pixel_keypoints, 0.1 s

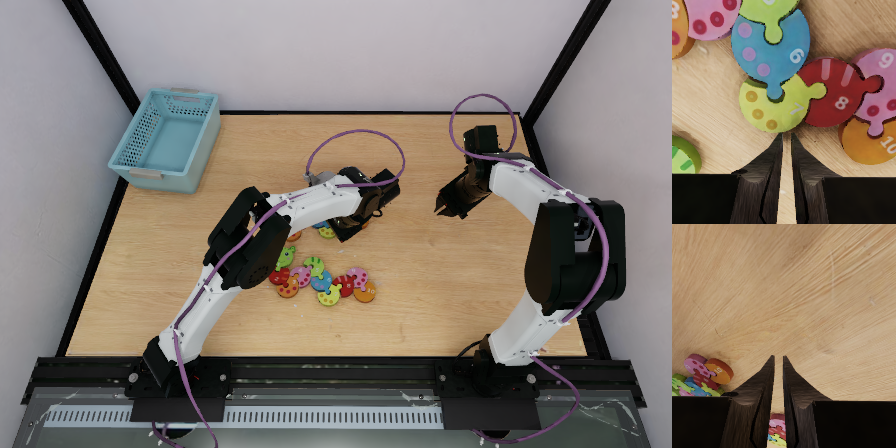R 249 -36 915, -5 16 99, 61 79 -10, 6. L 8 23 948, -31 12 94, 77 -55 33, 6. Camera 849, 0 -50 -86

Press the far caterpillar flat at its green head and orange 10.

R623460500602473500607482500 L526507490513509493503521491
